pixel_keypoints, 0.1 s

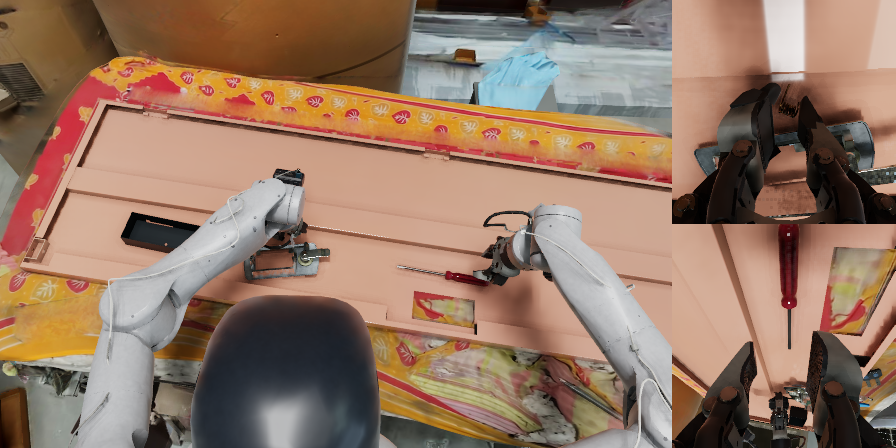R 320 91 1095, -20 26 94, -19 93 -30, 38. L -110 17 1222, 1 23 97, 98 17 -5, 12. Camera 1146, 1 -47 -88

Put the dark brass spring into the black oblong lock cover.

R678546500650542501647585499 L449488489459508490449506490
